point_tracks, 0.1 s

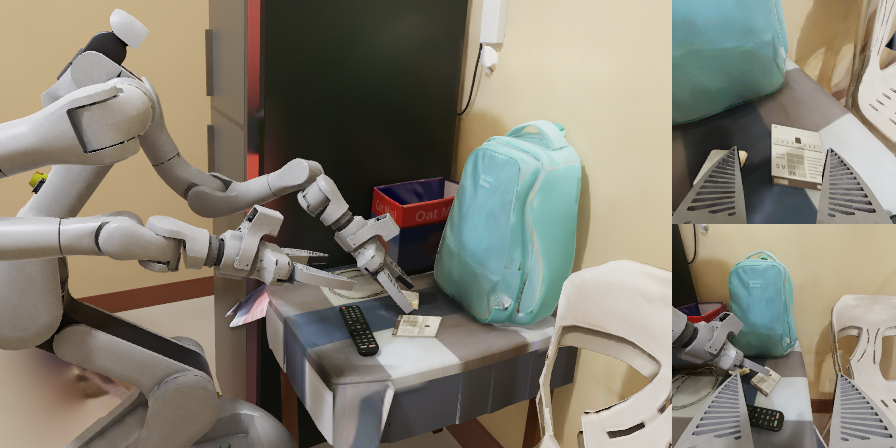R -1 94 1032, 87 19 46, 39 32 -86, 119. L 179 178 1283, 65 74 15, -16 33 -93, 112. Camera 678, 0 -94 -34
0: (280.4, 262.0, 0.976)
1: (322.7, 258.2, 1.092)
2: (350.1, 286.1, 0.972)
10: (377.6, 260.6, 1.265)
11: (407.7, 309.1, 1.222)
12: (409.3, 284.3, 1.344)

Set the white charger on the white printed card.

10: (375.2, 253.2, 1.274)
11: (404.2, 301.7, 1.231)
12: (407.1, 277.3, 1.354)
